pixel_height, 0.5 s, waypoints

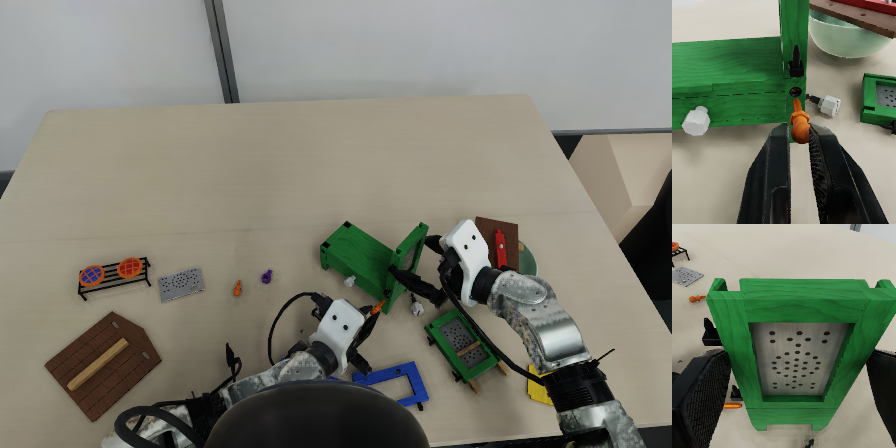R 126 537 370, -72 32 61, 65 1 76, 72. L 70 610 317, 66 20 73, 74 2 -67, 11. Camera 671, 2 78 63, 100 -2 0

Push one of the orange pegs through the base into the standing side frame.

R413259134499500499459 L374313062501501500489
